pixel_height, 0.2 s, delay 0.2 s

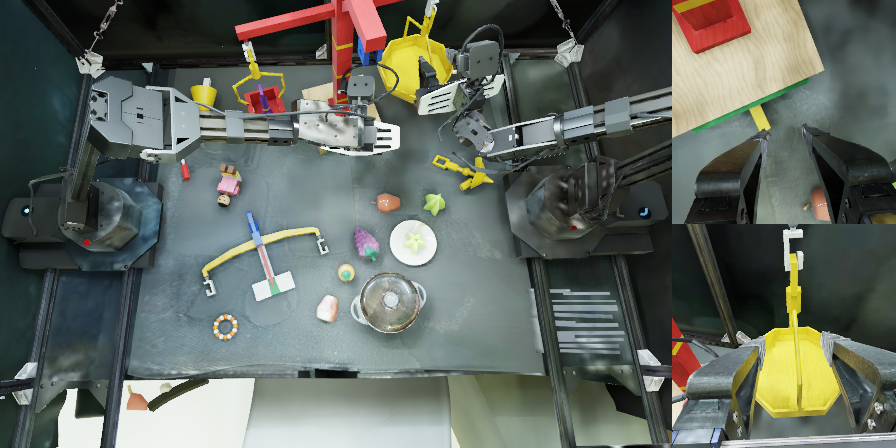R 181 602 505, -30 15 94, 95 3 30, 46. L 56 764 409, 14 90 41, 99 -13 -6, 27. Camera 828, 0 96 29, 100 0 0

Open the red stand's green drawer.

R435047233504501498499 L364143075500485504499
